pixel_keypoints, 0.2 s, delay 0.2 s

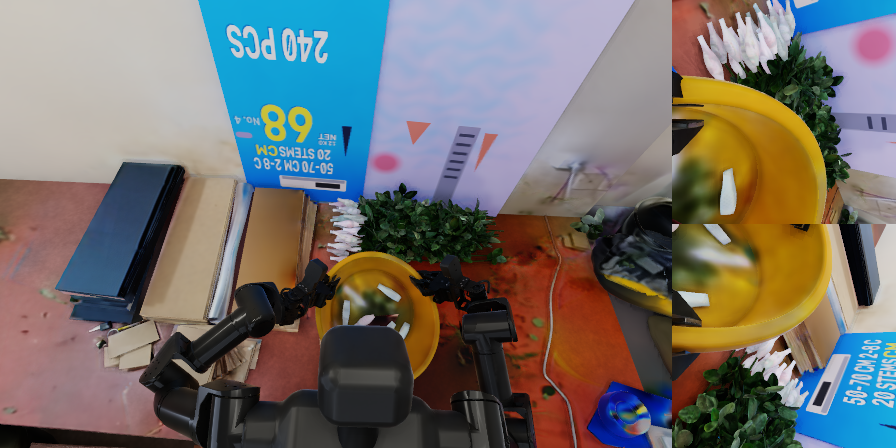R 246 166 1217, -66 -18 73, 66 -60 45, 14. L -5 173 1208, 57 -22 79, 75 55 -38, 9. Camera 1350, 2 -56 -83

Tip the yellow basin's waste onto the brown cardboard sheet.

R597588495563570496567564490 L459598492486575492481569488
